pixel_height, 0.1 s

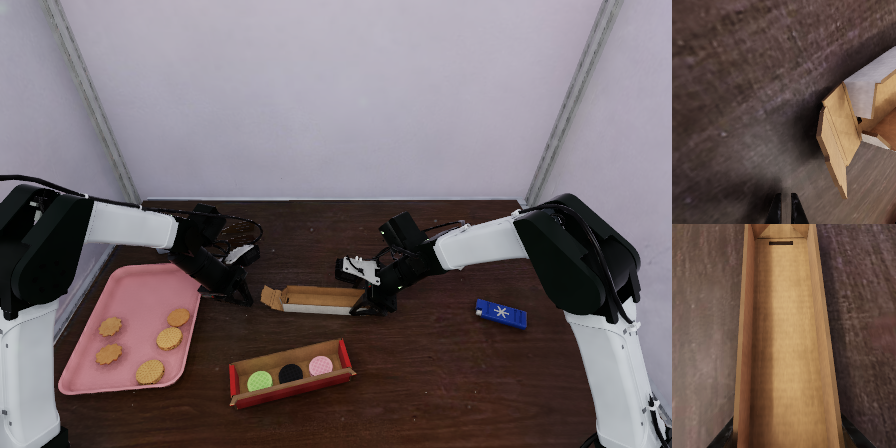R 41 649 521, -68 73 6, 7 -2 100, 52. L -191 649 520, 54 84 2, 75 -48 -45, 6. Camera 665, 0 64 77, 100 0 0

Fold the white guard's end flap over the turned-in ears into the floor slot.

R356302014498501499498 L249291036503483488501
